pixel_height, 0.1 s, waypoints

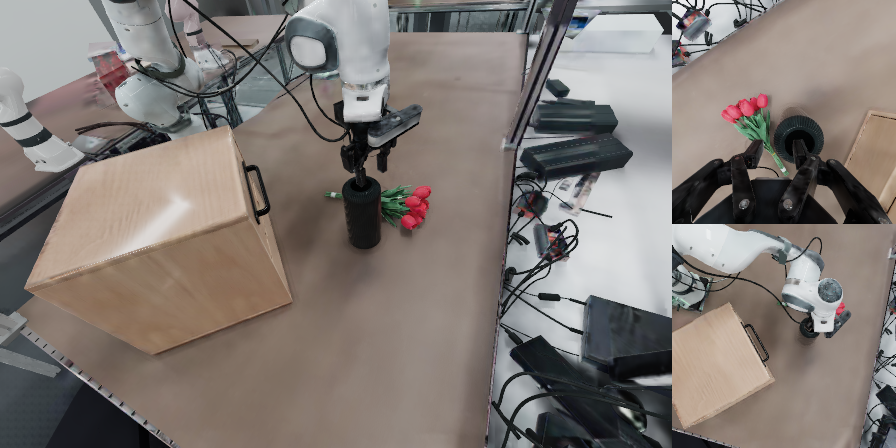R 33 439 540, 2 100 2, -79 3 -61, 46. Camera 652, -9 74 66, 99 12 0

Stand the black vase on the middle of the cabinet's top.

R372177205499500501499
